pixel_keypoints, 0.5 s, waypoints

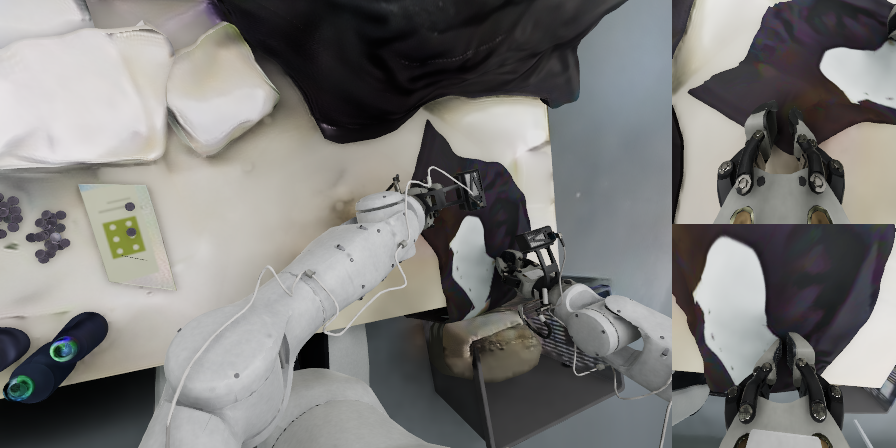R 364 81 860, -38 -38 84, 92 -25 31, 7. L 201 -50 797, 52 -23 82, 26 96 10, 13. Camera 717, 33 1 -94

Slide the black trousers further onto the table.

R708596500659556501667553499 L575481505598477505593450504
